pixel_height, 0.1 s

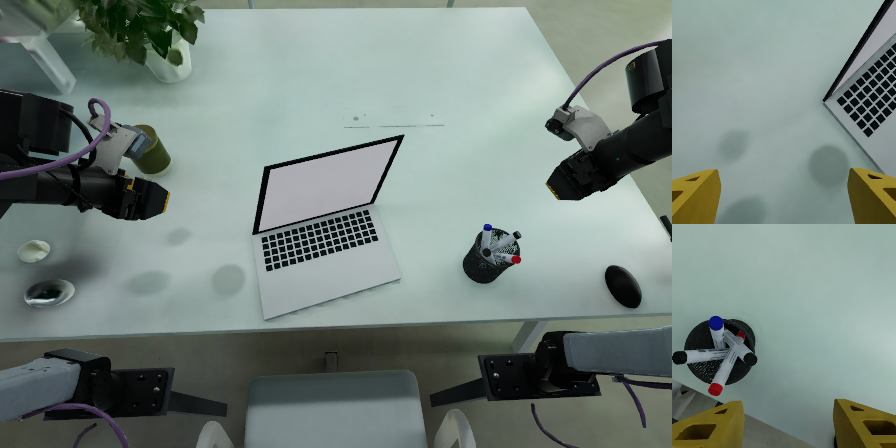R 390 460 357, -10 95 29, 83 -8 55, 41. L -310 480 341, 33 81 49, 90 -10 -43, 60. Camera 720, 1 86 51, 100 -1 0

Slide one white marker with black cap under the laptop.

R557191242490481493499 L178182237505518492499
